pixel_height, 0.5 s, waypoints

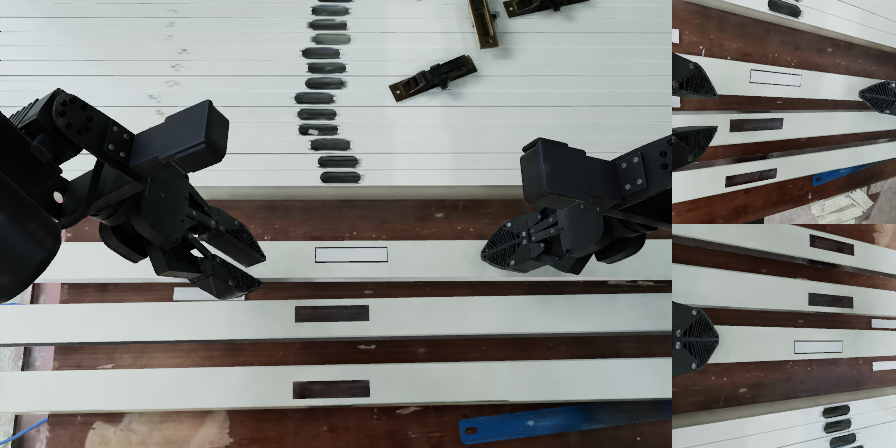R 165 732 243, -50 87 0, -1 0 100, 0. L -86 708 212, 59 78 -19, 0 -24 -97, 27. Camera 781, 0 94 35, 100 0 0

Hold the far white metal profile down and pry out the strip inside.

R497249049 L281259076485503508501
